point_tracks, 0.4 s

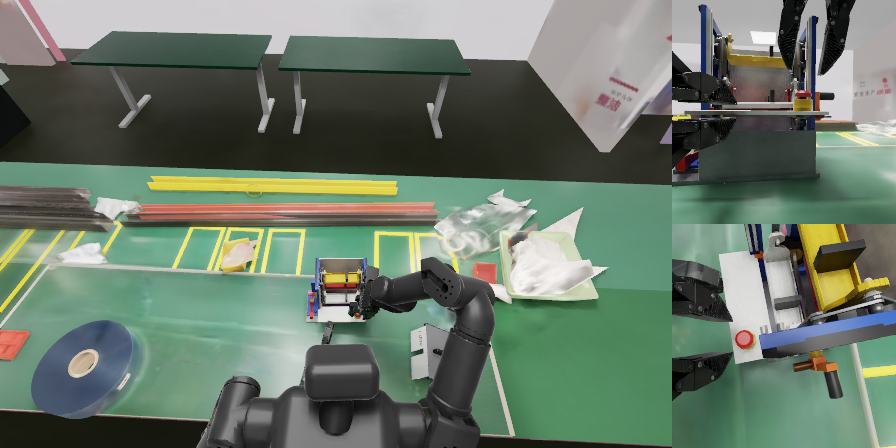R 92 347 1202, -12 49 86, 97 23 1, 38. L -22 400 1239, 25 -73 64, 0 66 75, 18. Camera 1324, 1 -64 -77
0: (366.4, 306.6, 1.098)
1: (352.6, 313.1, 1.202)
2: (367.4, 316.5, 1.202)
10: (322.1, 355.7, 1.163)
11: (330.5, 327.3, 1.254)
12: (330.4, 323.4, 1.225)

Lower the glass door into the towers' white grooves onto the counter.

0: (372.2, 306.0, 1.104)
1: (353.9, 312.2, 1.200)
2: (367.0, 320.1, 1.198)
10: (322.0, 355.6, 1.163)
11: (330.5, 327.3, 1.254)
12: (330.4, 323.3, 1.225)
